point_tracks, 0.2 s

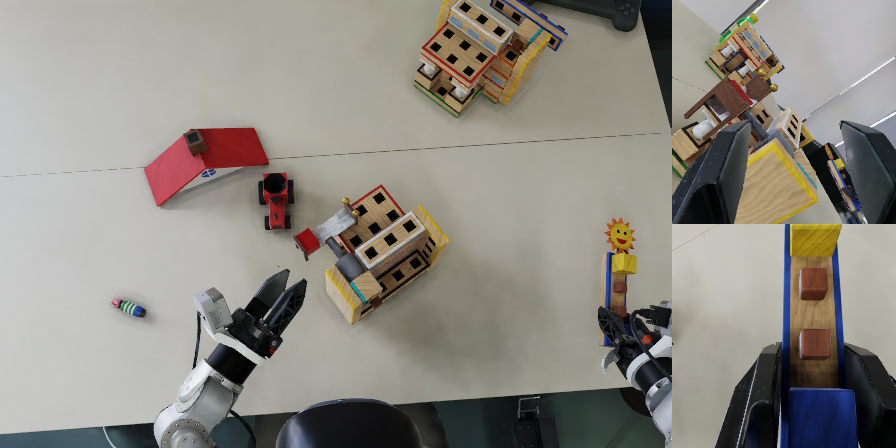R 375 124 852, -13 -54 83, 93 22 28, 31. L -56 73 791, 59 -79 16, 45 15 -88, 50. Camera 950, 0 -31 -95
0: (664.3, 382.3, 0.752)
1: (599.1, 312.3, 0.845)
2: (629.8, 319.1, 0.859)
10: (232.3, 361.7, 0.771)
11: (302.6, 289.1, 0.760)
12: (280.8, 276.0, 0.822)

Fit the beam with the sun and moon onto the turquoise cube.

0: (668.3, 375.2, 0.732)
1: (594.3, 304.5, 0.816)
2: (615.4, 305.7, 0.831)
10: (233.0, 367.9, 0.760)
11: (301.0, 290.3, 0.751)
12: (269.8, 273.9, 0.807)
